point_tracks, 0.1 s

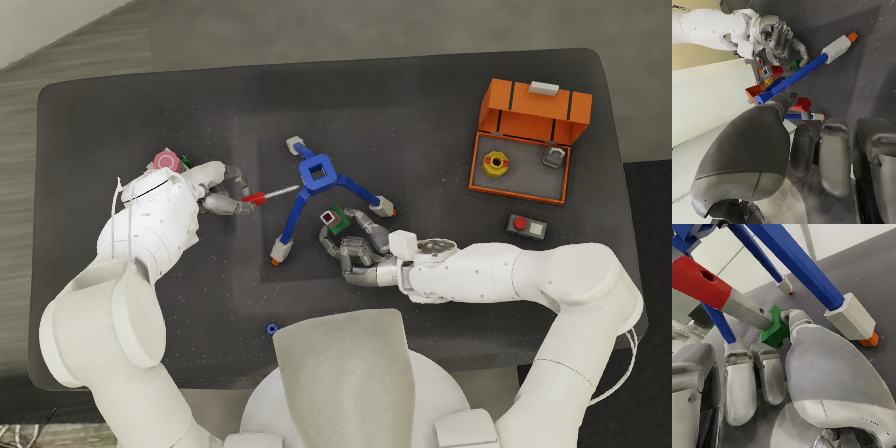R 2 -6 1510, -59 -80 12, 79 -60 -13, 37, tips -50 -75 197, -47 -119 196, -23 -77 97, -4 -81 91, 15 -88 82. L -148 -40 1386, 65 38 66, -32 -65 69, 14, tips -41 86 194, -40 109 194, -21 75 100, -1 76 94, 18 83 84. Camera 1538, 0 -24 -97
0: (374.7, 271.7, 1.495)
1: (325.2, 229.8, 1.514)
2: (348.7, 211.8, 1.507)
3: (-0.050, -0.075, 0.197)
4: (-0.047, -0.119, 0.196)
5: (-0.023, -0.077, 0.097)
6: (-0.004, -0.081, 0.091)
7: (0.015, -0.088, 0.082)
10: (198.1, 171.7, 1.307)
11: (248.5, 194.9, 1.398)
12: (253.3, 207.2, 1.374)
13: (-0.041, 0.086, 0.194)
14: (-0.040, 0.109, 0.194)
15: (-0.021, 0.075, 0.100)
16: (-0.001, 0.076, 0.094)
17: (0.018, 0.083, 0.084)

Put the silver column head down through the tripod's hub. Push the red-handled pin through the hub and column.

0: (365.2, 275.1, 1.494)
1: (323.6, 227.2, 1.519)
2: (342.8, 215.5, 1.517)
10: (198.1, 171.8, 1.307)
11: (249.4, 197.4, 1.393)
12: (252.2, 204.6, 1.379)
14: (-0.040, 0.108, 0.193)
